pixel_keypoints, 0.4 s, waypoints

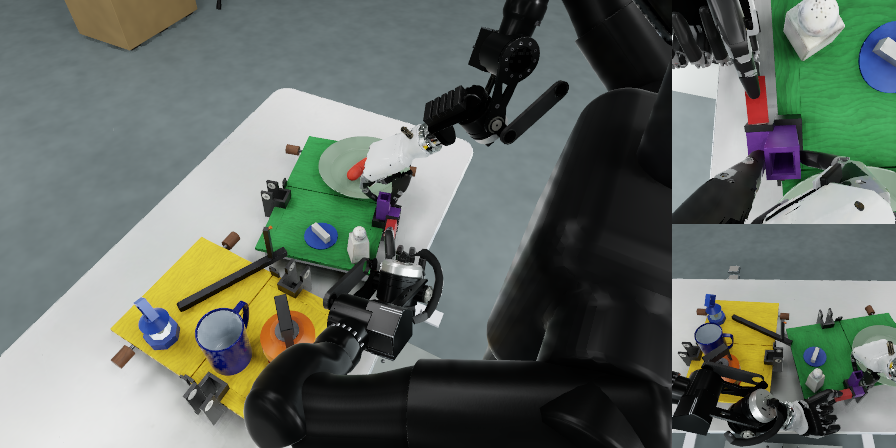R 92 -44 854, 0 73 69, -95 -22 23, 23, tips -17 120 199, -18 162 214, -29 117 165, -49 121 160, -70 124 156. L 103 19 848, -11 -73 68, 13 66 74, 18, tips 20 110 206, 22 159 209, 30 114 157, 51 119 153, 72 124 149. Camera 697, 0 -64 -77

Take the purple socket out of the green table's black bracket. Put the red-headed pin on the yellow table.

R552387499553468502543465496 L566599491553525484552515499
